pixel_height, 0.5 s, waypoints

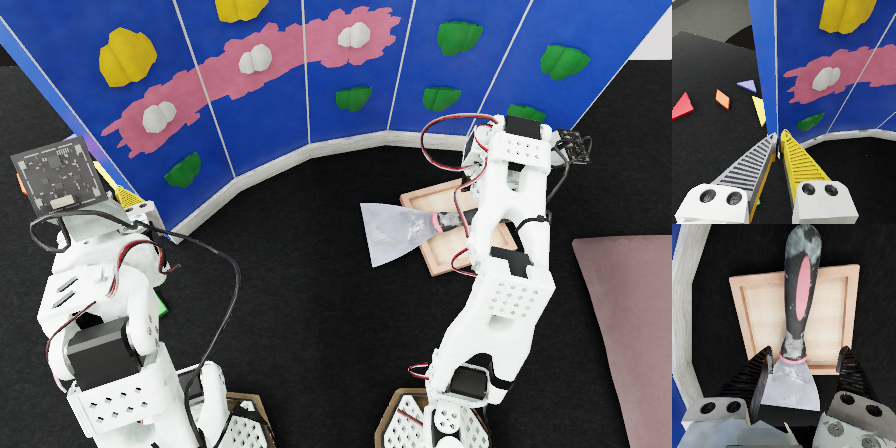R 183 502 263, 2 99 11, 23 10 -97, 44. L -158 345 178, -29 48 83, 95 1 32, 0. Camera 573, 2 91 42, 100 -2 0

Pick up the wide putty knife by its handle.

R475201069498507501499 L129198234503499501500
